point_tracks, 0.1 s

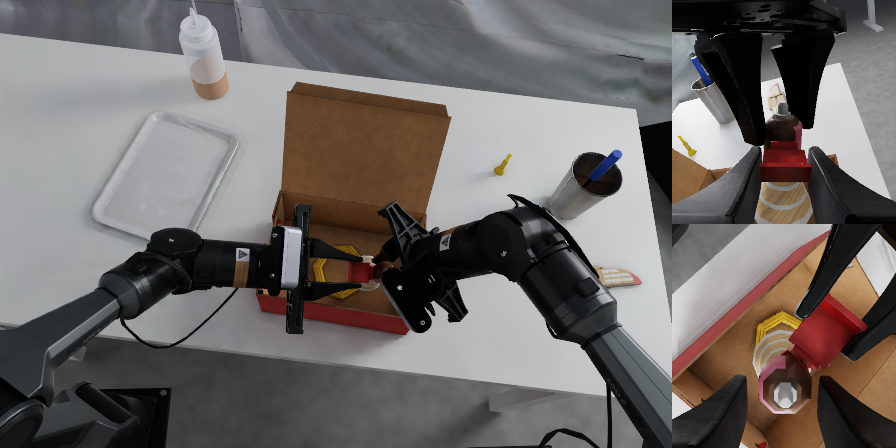R 73 63 675, -46 22 86, -55 -83 -8, 39. L 19 63 671, 96 9 27, -6 99 -10, 27. Camera 851, 5 -41 -91
0: (450.1, 256.3, 0.572)
1: (402.9, 289.6, 0.678)
2: (378.7, 253.0, 0.673)
10: (259.7, 266.0, 0.639)
11: (349.6, 289.8, 0.669)
12: (351.7, 254.3, 0.674)

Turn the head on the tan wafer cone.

0: (451.6, 257.6, 0.571)
1: (401.8, 290.1, 0.676)
2: (379.9, 251.6, 0.672)
10: (259.7, 266.0, 0.639)
11: (349.7, 287.1, 0.669)
12: (351.5, 256.9, 0.673)
